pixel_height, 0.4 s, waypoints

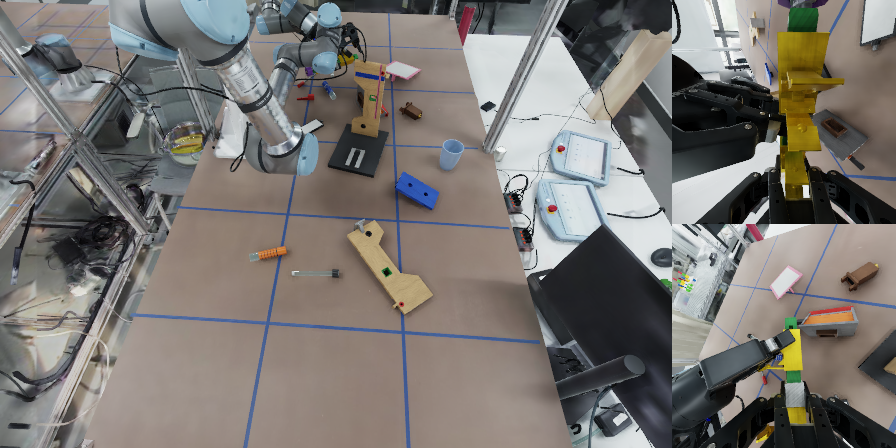R -14 768 1330, 2 84 55, 38 50 -78, 27. L 49 763 1372, 78 43 -45, -22 86 45, 33. Camera 1008, 0 82 58, 100 0 0

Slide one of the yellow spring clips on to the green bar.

R332064240500500500473 L344058246500500500467
